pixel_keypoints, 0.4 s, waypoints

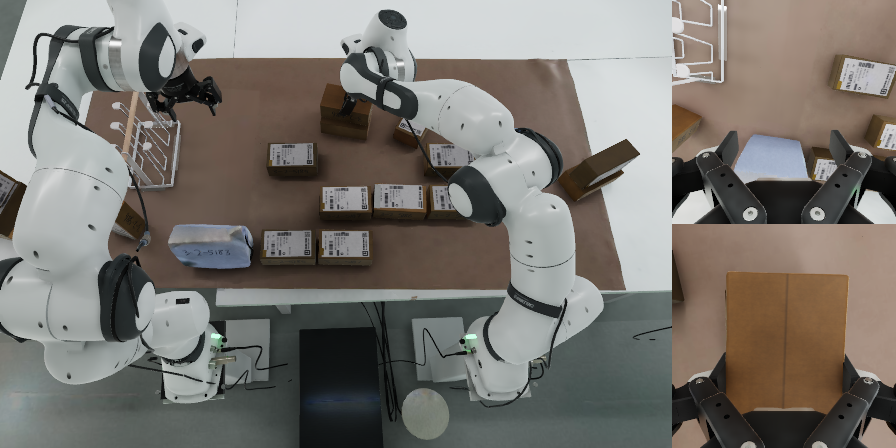R 27 -363 1268, -30 30 91, 21 -91 37, 85. L -329 -252 984, 1 38 93, 99 -16 5, 88. Camera 1135, -1 -37 -93

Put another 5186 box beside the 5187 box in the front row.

R523277478506327486511302474 L342287500384334500335345500
